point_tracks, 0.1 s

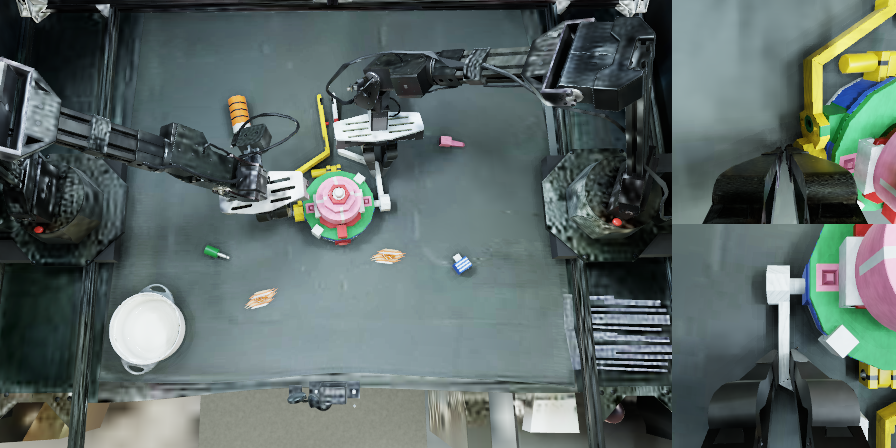R 76 -96 1022, 3 60 80, -99 11 -4, 8. L -89 -20 1003, 33 20 92, 94 -17 -29, 0. Camera 990, 0 -24 -97
0: (379.6, 122.2, 0.926)
1: (385.2, 170.3, 1.023)
2: (370.2, 172.0, 1.022)
10: (255.4, 196.3, 0.892)
11: (291.3, 211.6, 1.000)
12: (281.1, 213.6, 1.006)

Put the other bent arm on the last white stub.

0: (374.4, 122.6, 0.922)
1: (378.1, 171.0, 1.019)
2: (367.2, 172.2, 1.018)
10: (256.7, 196.1, 0.891)
11: (293.1, 211.3, 0.998)
12: (282.9, 213.4, 1.005)
